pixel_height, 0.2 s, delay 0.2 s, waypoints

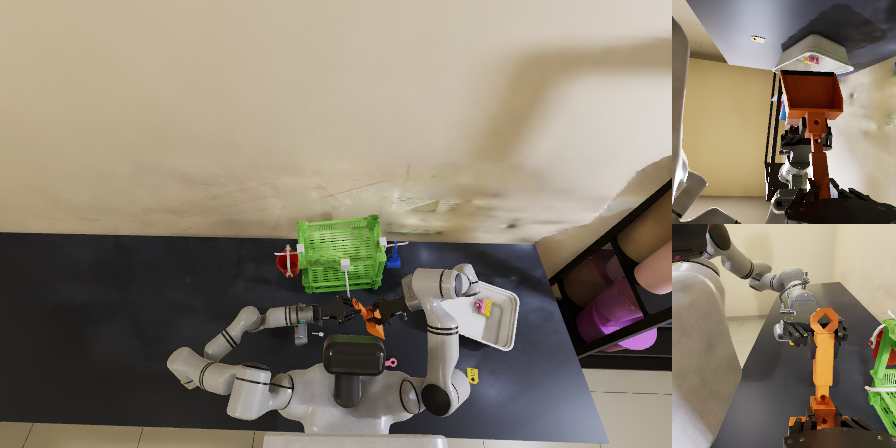R 104 1115 371, -82 56 -11, -8 8 99, 24. L 53 1050 373, 99 -1 12, -11 11 99, 18. Camera 1422, -1 84 54, 100 1 0

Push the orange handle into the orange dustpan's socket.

R371315307500499500477 L357309364500500502482
